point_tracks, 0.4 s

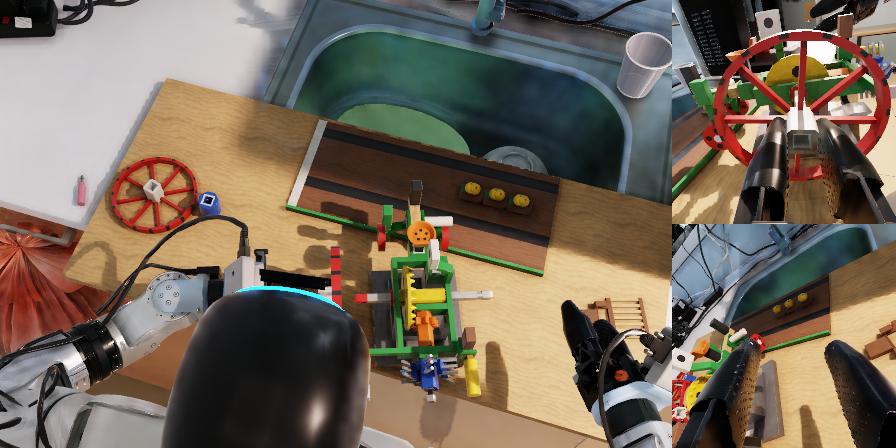R 259 100 757, -11 -70 70, 78 38 50, 44. L -11 81 826, 100 -3 1, 3 94 -34, 18. Camera 860, 0 -47 -88
0: (634.2, 425.8, 0.673)
1: (568.6, 311.2, 0.741)
2: (606.5, 330.8, 0.774)
10: (218.7, 299.8, 0.825)
11: (326.3, 312.8, 0.820)
12: (325.3, 279.9, 0.832)

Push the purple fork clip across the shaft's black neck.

0: (597.6, 440.7, 0.680)
1: (574.4, 349.7, 0.784)
2: (622.6, 387.3, 0.784)
10: (218.2, 303.6, 0.828)
11: (325.2, 309.0, 0.826)
12: (324.7, 291.7, 0.833)
